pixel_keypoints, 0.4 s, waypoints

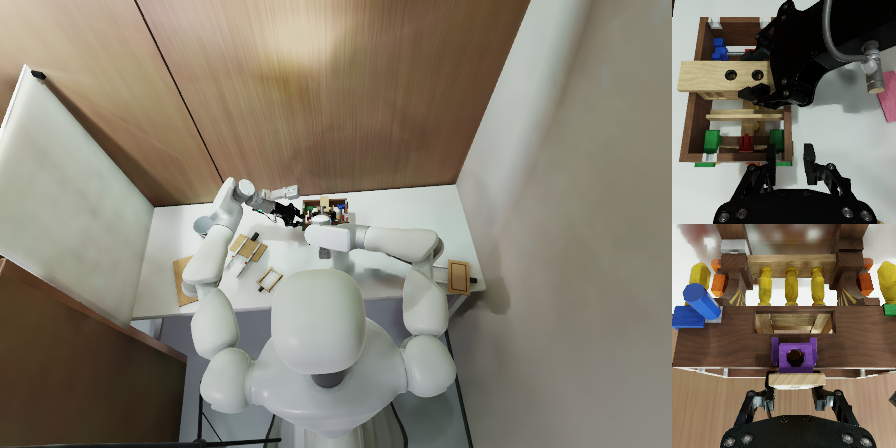R -43 -43 1354, 1 -25 97, -100 4 2, 34. L -132 -16 1327, 73 34 60, 3 85 -52, 25. Camera 1298, -3 -52 -85

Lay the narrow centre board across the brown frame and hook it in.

R487496503492485503486485503 L439476500465499502465488498
